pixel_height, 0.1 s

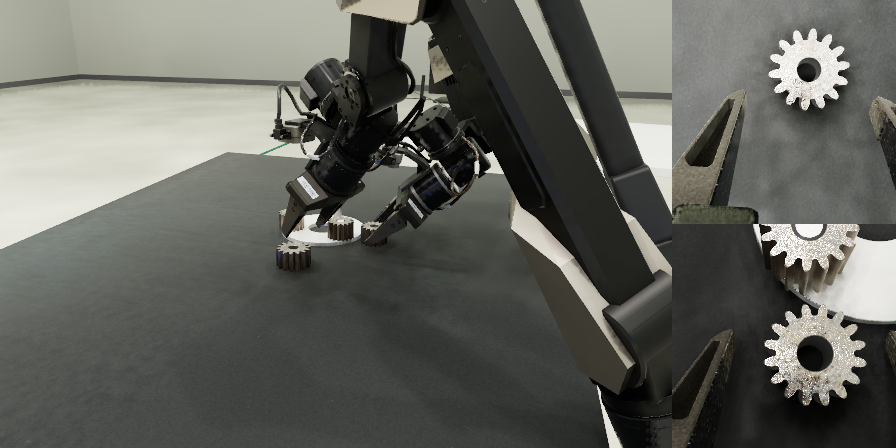R 61 313 839, -76 64 10, 13 1 99, 77. L -45 258 733, -47 79 39, 64 0 77, 66. Camera 332, 0 34 94, 100 0 0

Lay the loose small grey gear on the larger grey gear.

R374232018500499500501 L304220076499500500499
